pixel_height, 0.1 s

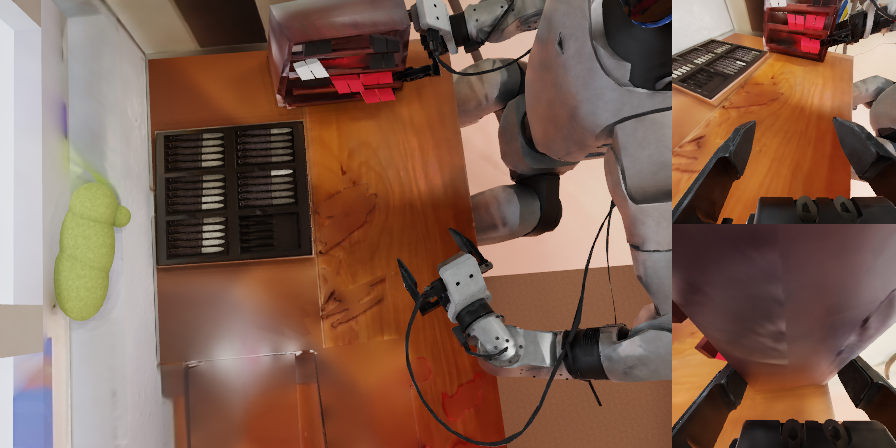R 79 792 400, -92 38 -13, -14 2 99, 78. L 134 770 84, -44 42 79, 87 -1 49, 81. Camera 841, 0 99 16, 100 0 0

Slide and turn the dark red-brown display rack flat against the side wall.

R367055048501506498459 L428250071500500500502
